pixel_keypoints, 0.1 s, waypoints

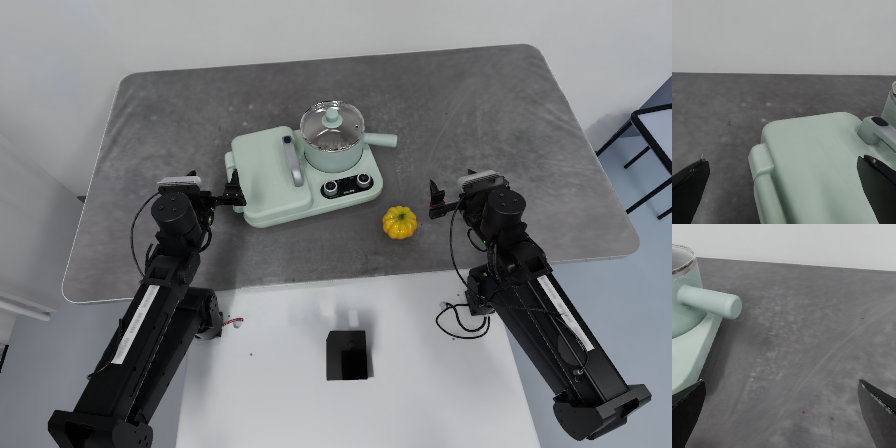R 253 -97 792, -26 -67 70, 96 -25 12, 88. L -259 -103 766, 6 -77 63, 99 -1 -11, 88. Camera 816, -2 -46 -89

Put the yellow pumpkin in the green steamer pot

R641482481587452500631430499 L369463476416413497366408494
